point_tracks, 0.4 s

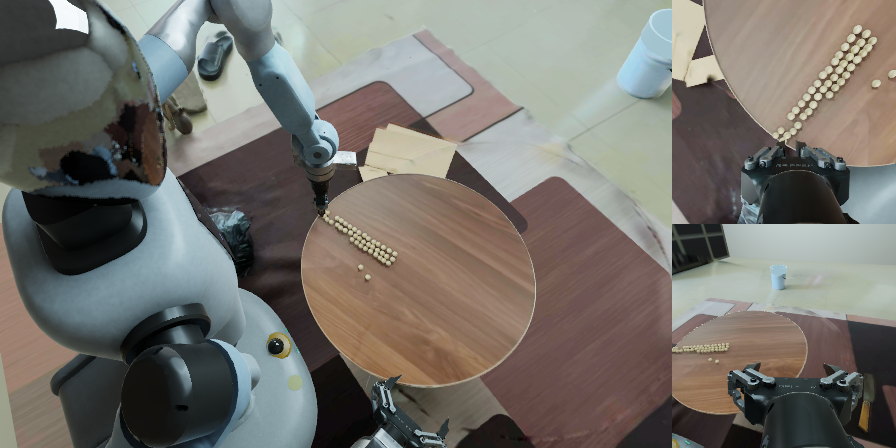R 160 309 848, 56 -22 80, 73 59 -34, 104. L -39 -34 1320, 1 52 86, 1 86 -52, 18. Camera 1152, 0 -51 -86
0: (393.9, 434.6, 0.752)
1: (398.2, 371.7, 0.869)
2: (452.7, 421.2, 0.827)
10: (320.7, 186.8, 1.217)
11: (322.1, 217.6, 1.310)
12: (322.2, 206.1, 1.330)

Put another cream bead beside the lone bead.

10: (318.6, 184.4, 1.227)
11: (320.4, 215.3, 1.320)
12: (320.4, 203.4, 1.340)
